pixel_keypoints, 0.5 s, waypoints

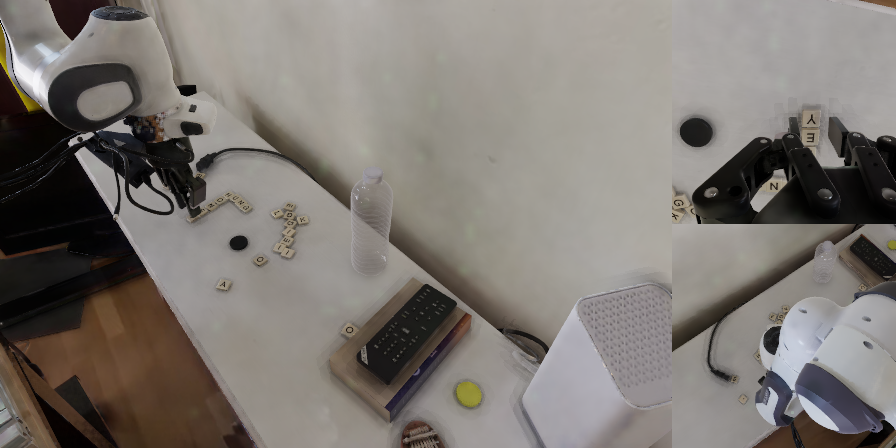R -274 -34 813, 3 70 71, -75 -45 48, 34. Camera 575, -3 -71 -70

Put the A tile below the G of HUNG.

R363484319395572346368562330
